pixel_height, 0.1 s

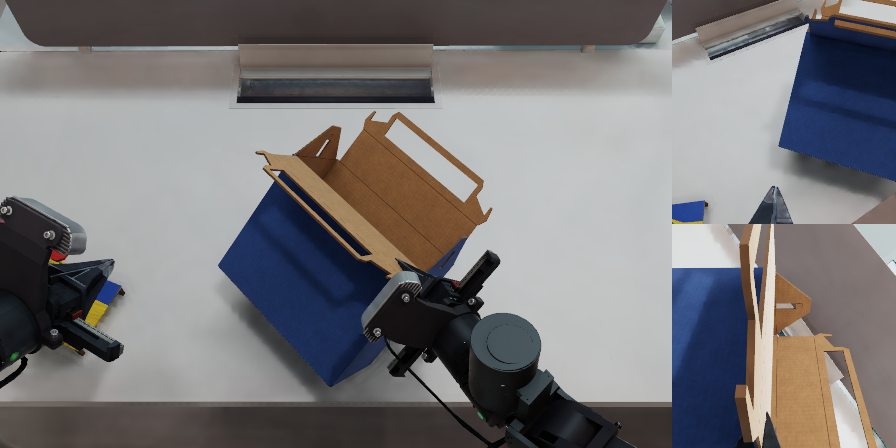R 72 620 331, -46 21 86, 56 -68 47, 2. L -227 530 284, 43 50 76, 87 1 -50, 0. Camera 867, -1 85 53, 100 1 0

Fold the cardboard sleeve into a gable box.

R385275258513498493498 L106271335499501499500
